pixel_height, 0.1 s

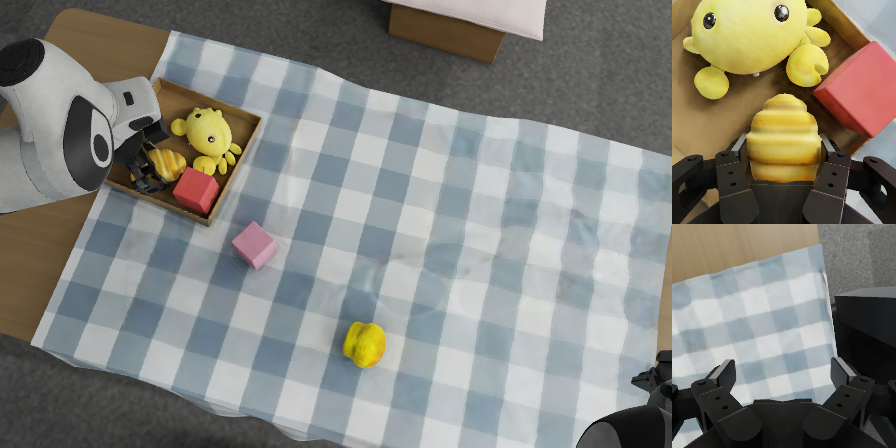R 313 660 9, 0 100 0, -46 0 -89, 85. L -294 869 410, 18 98 7, 38 0 -93, 56. Camera 903, 0 94 34, 100 0 0

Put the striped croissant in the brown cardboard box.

R629424244 L156166034500500500466
